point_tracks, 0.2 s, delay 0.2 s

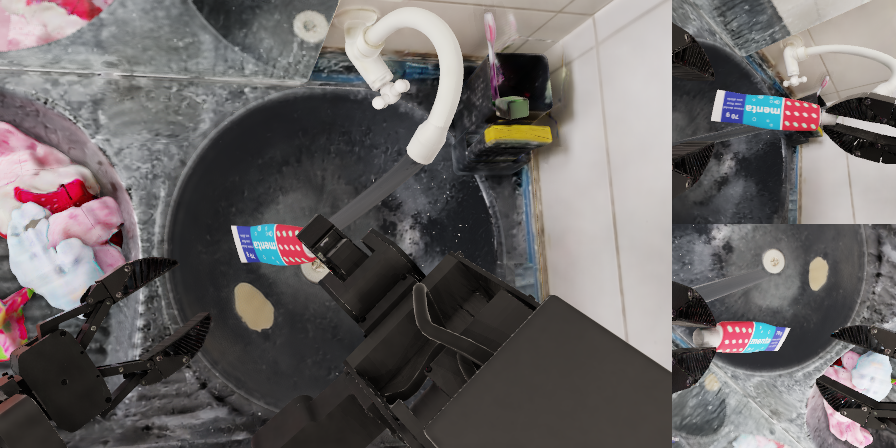R -11 18 515, -36 -26 90, -61 -66 -44, 18. L -152 70 573, 66 -49 57, 47 86 19, 56. Camera 726, 20 -13 -97
0: (381.4, 293.9, 0.408)
1: (336.7, 257.3, 0.523)
2: (310.4, 230.0, 0.507)
10: (70.9, 371.0, 0.505)
11: (202.3, 325.8, 0.580)
12: (162.4, 261.9, 0.565)

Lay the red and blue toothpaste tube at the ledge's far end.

0: (352.3, 293.0, 0.420)
1: (304.8, 253.1, 0.531)
2: (289.1, 241.1, 0.522)
10: (71.0, 371.1, 0.505)
11: (202.1, 325.3, 0.580)
12: (162.6, 262.4, 0.565)
